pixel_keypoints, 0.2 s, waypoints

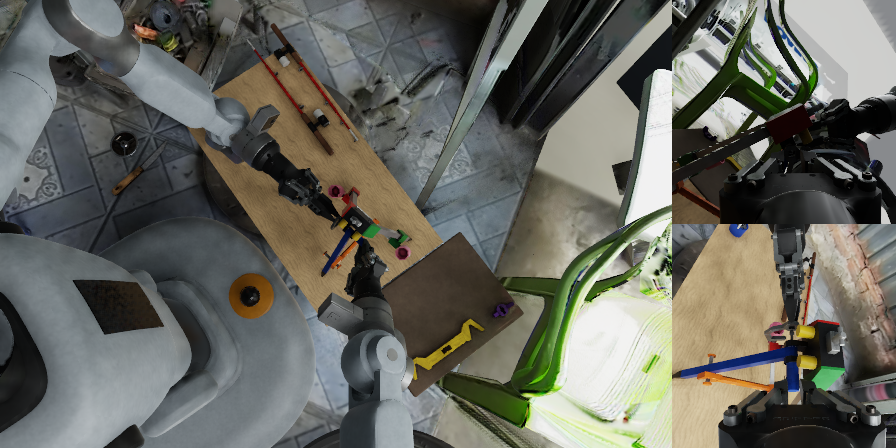R 54 41 1061, -1 -56 83, 54 -70 -47, 13. L -6 -17 1076, 74 66 -14, -48 37 -79, 18. Camera 1424, 0 -21 -98

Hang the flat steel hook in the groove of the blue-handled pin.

R531593502523538499529528505 L454430500495492507501486494
